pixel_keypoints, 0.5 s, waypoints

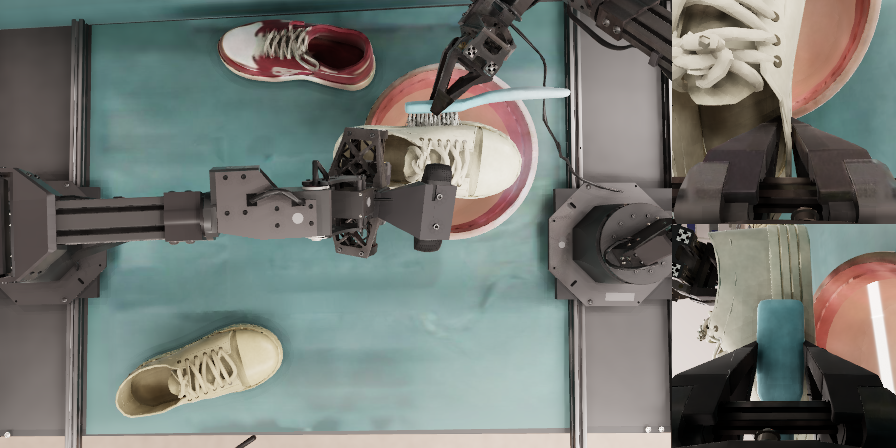R 132 -160 660, -59 75 31, 8 -32 94, 31. L 58 -56 670, 37 -20 91, -7 97 24, 3. Camera 854, 0 -3 -100

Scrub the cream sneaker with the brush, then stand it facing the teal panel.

R732235495653331515651329471 L511456500541447499543426501
